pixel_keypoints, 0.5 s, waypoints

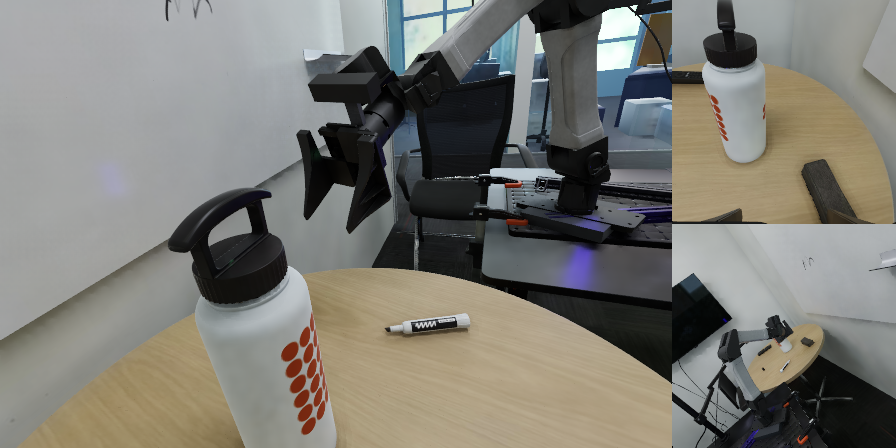R -8 -9 452, -53 73 -43, -79 -24 57, 73. Camera 354, -12 -90 -42

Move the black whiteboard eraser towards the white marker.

R448510650441590624389574566
